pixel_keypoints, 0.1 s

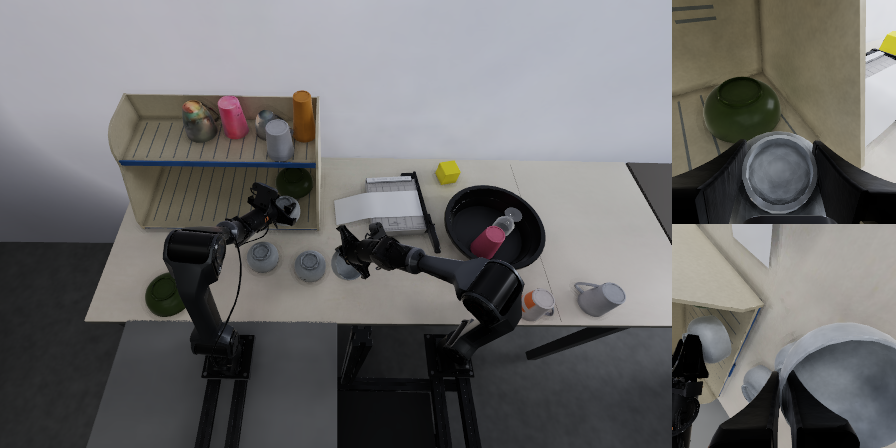R 15 76 991, -49 -1 87, 43 86 26, 6. L -163 -69 1080, 43 -39 81, 86 45 -24, 55. Camera 1017, 2 -52 -86

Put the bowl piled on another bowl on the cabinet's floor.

R534541505504521492506528493 L433485527460470529451463520
